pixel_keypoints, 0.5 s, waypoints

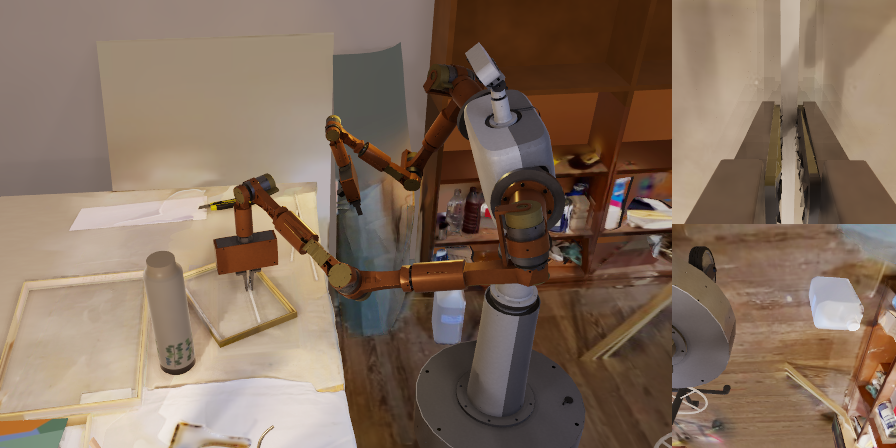R 76 -68 2477, 31 77 56, -5 -57 82, 84. L -229 161 1917, -1 82 57, 96 -15 23, 4. Base. Camera 1246, 0 -83 -56

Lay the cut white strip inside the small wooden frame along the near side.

R512428500523483500521458500 L417538506422591506417593506 B500500500
